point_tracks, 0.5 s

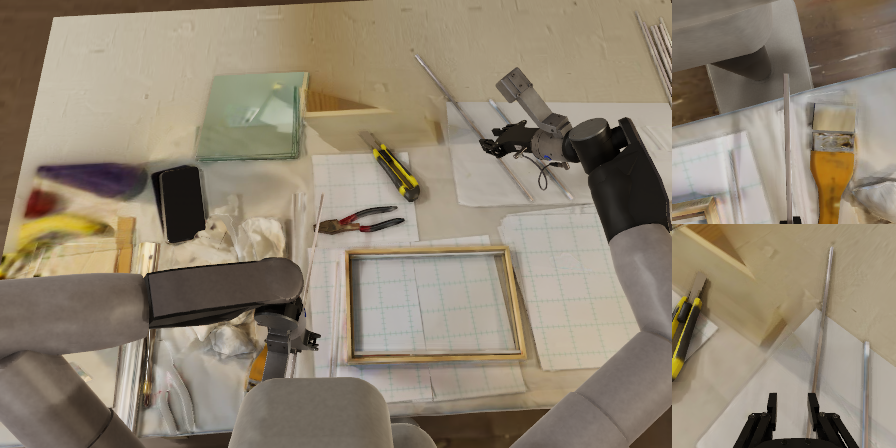R 310 -171 1133, -39 -17 91, 77 -59 22, 28. L -69 213 982, 3 45 89, -99 -12 9, 5. Camera 1038, -1 -44 -90
0: (534.3, 140.4, 1.025)
1: (483.3, 144.7, 1.128)
2: (500.6, 131.2, 1.139)
10: (288.9, 327.5, 0.875)
11: (288.9, 346.6, 0.984)
12: (302.9, 348.7, 0.981)

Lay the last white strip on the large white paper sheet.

0: (532.6, 152.4, 0.978)
1: (476.5, 164.7, 1.076)
2: (489.0, 145.9, 1.089)
10: (289.5, 323.3, 0.876)
11: (297.4, 342.9, 0.984)
12: (307.3, 348.1, 0.978)
